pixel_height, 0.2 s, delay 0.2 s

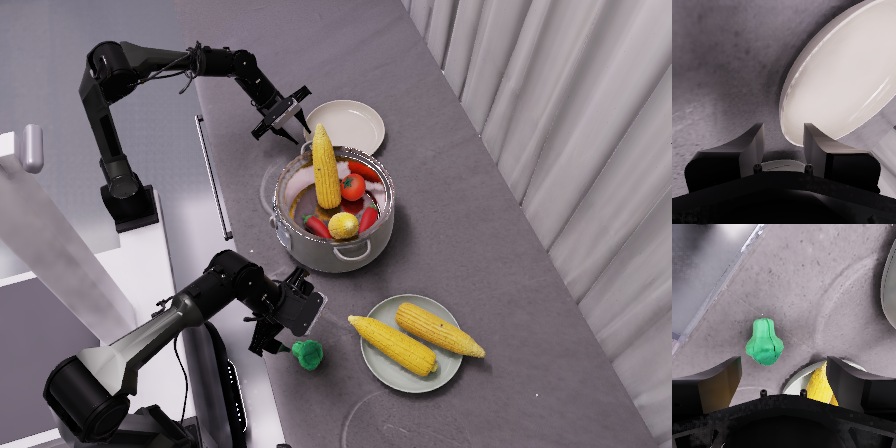R -73 963 401, 34 94 3, 48 -20 85, 84. L -85 1011 898, 57 81 -16, 76 -44 48, 33. Camera 1073, 0 84 54, 100 0 0

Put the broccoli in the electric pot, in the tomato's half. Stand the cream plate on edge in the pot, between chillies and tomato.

R301337091486502502501 L300134062500500500499
